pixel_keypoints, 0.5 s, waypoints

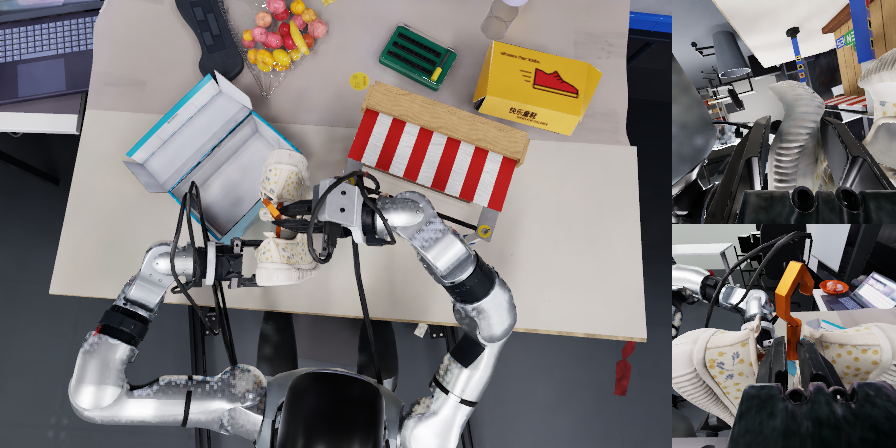R -73 -11 600, -96 -2 27, 7 -98 20, 10. L -91 64 721, 94 5 34, 7 -99 -7, 40. Camera 919, 1 -19 -98

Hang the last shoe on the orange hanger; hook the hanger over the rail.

R533491499445499502447477498 L367559500445518498443600501
